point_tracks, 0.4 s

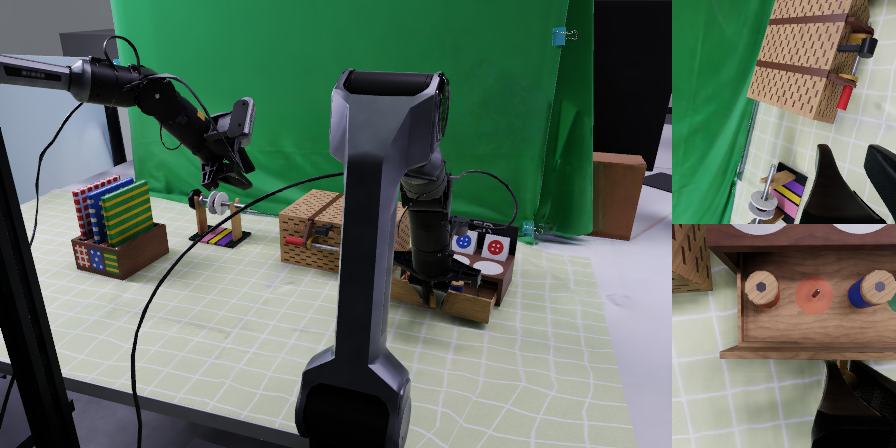R 158 120 865, 15 76 63, 88 18 -44, 13. L -155 -83 925, 52 50 69, -5 83 -56, 29. Camera 490, 0 -92 -39
0: (431.1, 243.5, 0.790)
1: (424.4, 296.2, 0.872)
2: (444.1, 301.2, 0.858)
10: (197.1, 132.6, 0.842)
11: (243.6, 186.9, 0.912)
12: (247.8, 164.6, 0.939)

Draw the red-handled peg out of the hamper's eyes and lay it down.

0: (431.1, 243.4, 0.790)
1: (426.3, 296.7, 0.871)
2: (442.0, 300.7, 0.859)
10: (226.9, 142.2, 0.854)
11: (264.7, 198.6, 0.925)
12: (273.3, 175.5, 0.950)
